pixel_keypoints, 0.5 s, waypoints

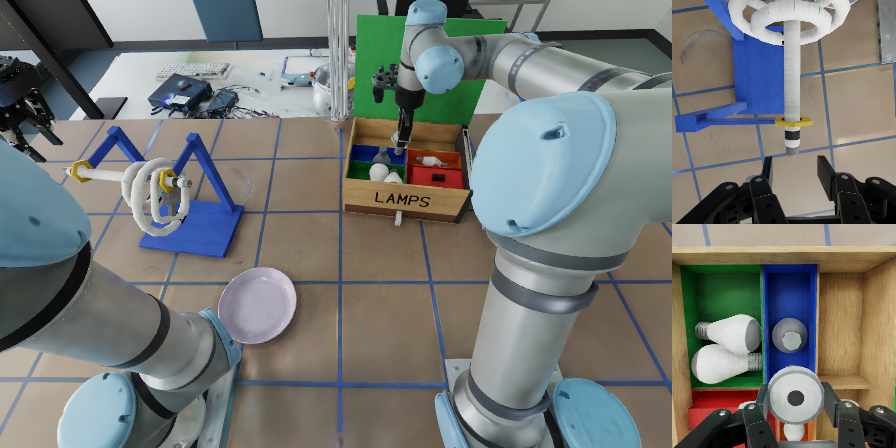R 185 -246 836, 2 55 84, 15 -83 54, 55. L -584 -152 595, 3 56 83, -15 82 -55, 47. Camera 750, -2 -55 -83

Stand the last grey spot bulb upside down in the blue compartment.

R570335545562393553563382526 L154306500202403503222373498
